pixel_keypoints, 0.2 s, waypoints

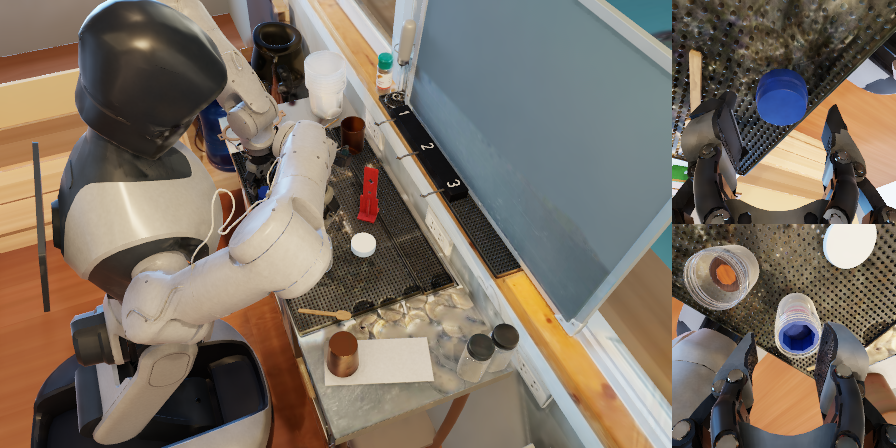R -34 -22 1191, 10 47 88, 85 42 -31, 50. L -187 -92 1383, 0 62 78, -58 64 -50, 66. Camera 1082, 0 -62 -78

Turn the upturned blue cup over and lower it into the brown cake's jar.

R478443500473477499497494501 L424400504417465502441434505
